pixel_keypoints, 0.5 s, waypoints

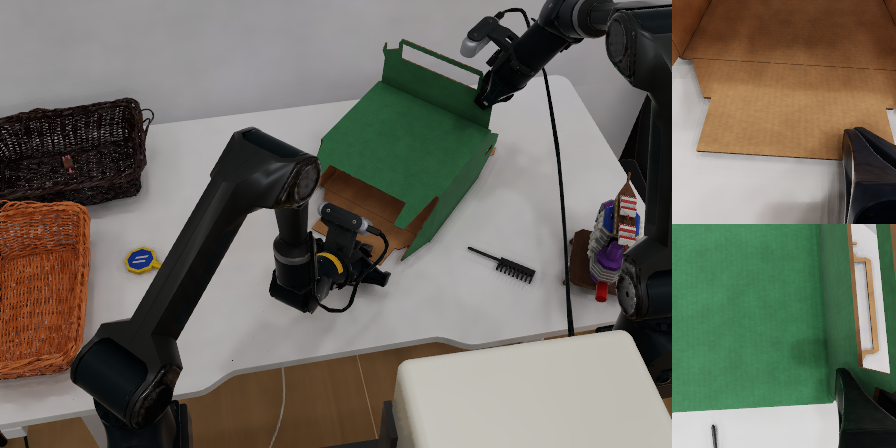R 248 -208 1225, -36 40 85, 56 -63 53, 3. L 48 44 1231, 43 -21 88, 86 38 -33, 0. Camera 989, 0 -64 -77

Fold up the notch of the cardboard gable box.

R689257503645323504649315502 L484549460537540455503512470
